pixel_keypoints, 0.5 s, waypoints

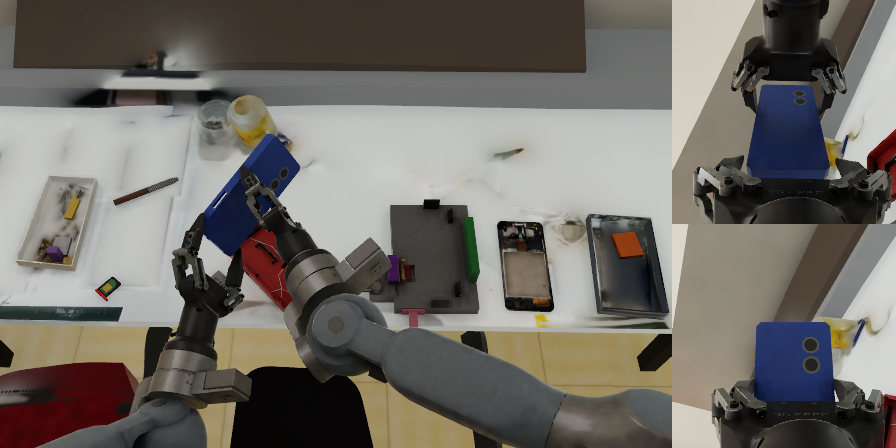R -113 -55 994, -44 -63 64, 39 50 77, 84. L -163 11 980, 14 -86 49, 39 50 77, 99. Camera 965, 0 -54 -84

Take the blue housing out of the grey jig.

R456523500413425517433460485 L368625499397525478375494522
